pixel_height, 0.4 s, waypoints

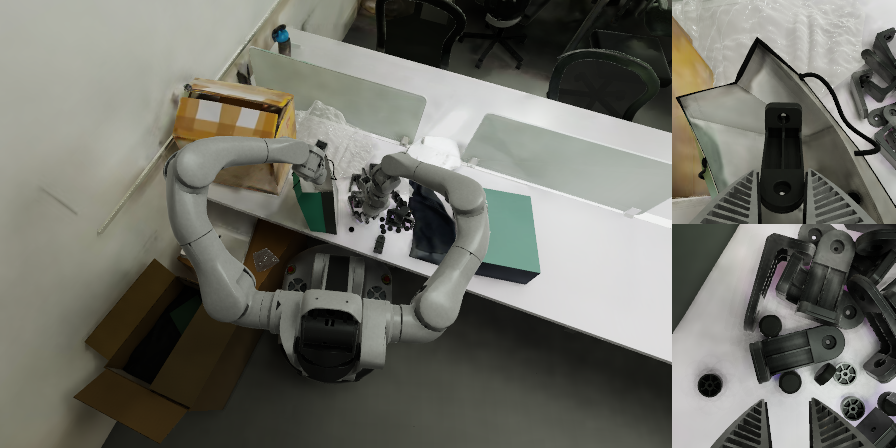R 159 1261 669, -4 100 7, 86 0 52, 31. L -63 1083 753, 0 89 46, 92 18 -35, 35. Camera 1317, 2 89 46, 100 -2 0

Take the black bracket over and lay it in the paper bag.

R369219047501499500501 L314176225500500500485
